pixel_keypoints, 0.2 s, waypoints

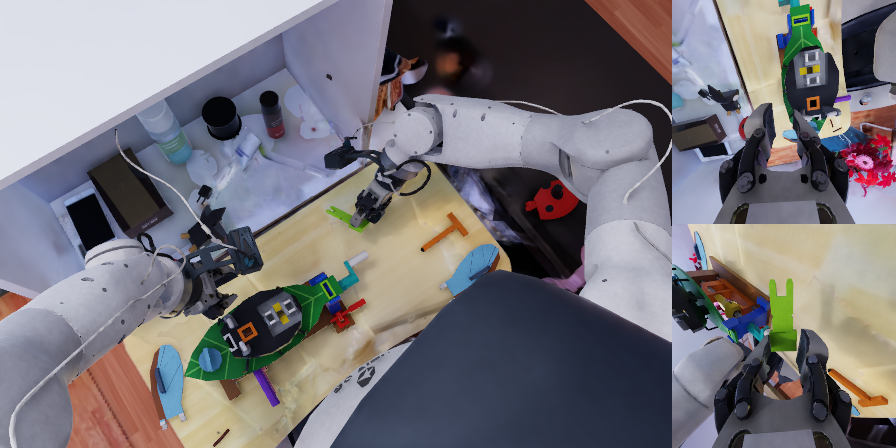R 48 -9 1115, -44 65 62, 51 -39 77, 36. L -178 110 922, 38 14 91, 40 87 -30, 23. Camera 1150, 0 -30 -95

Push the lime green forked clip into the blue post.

R543440493508502503514499478 L352588502405606501391571503
